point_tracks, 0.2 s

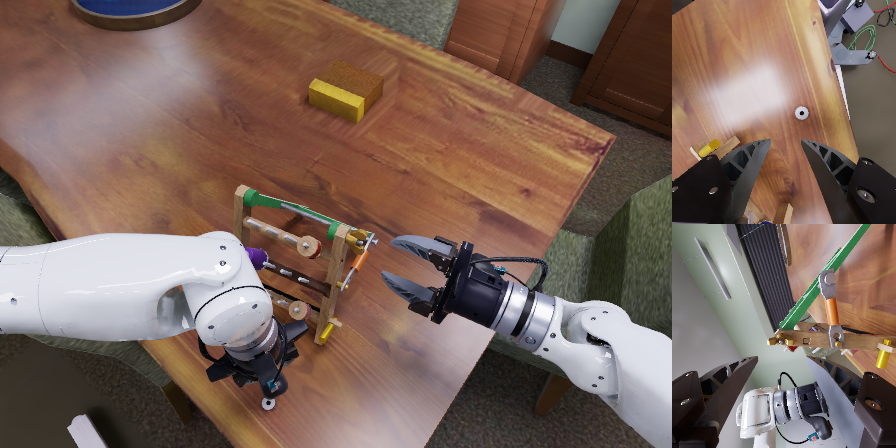R 83 53 678, -89 -38 26, -14 76 63, 57. L -102 227 728, 6 57 82, -88 42 -22, 35. Camera 804, 0 -59 -81
0: (473.3, 295.0, 0.648)
1: (399.2, 240.9, 0.654)
2: (387.6, 279.0, 0.703)
10: (255.0, 342.2, 0.630)
11: (254.5, 378.8, 0.722)
12: (286.6, 361.7, 0.735)

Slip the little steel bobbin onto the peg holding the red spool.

0: (473.0, 295.0, 0.647)
1: (399.1, 240.7, 0.654)
2: (387.4, 279.2, 0.703)
10: (255.7, 368.5, 0.636)
11: (249.2, 401.5, 0.727)
12: (282.8, 388.6, 0.739)
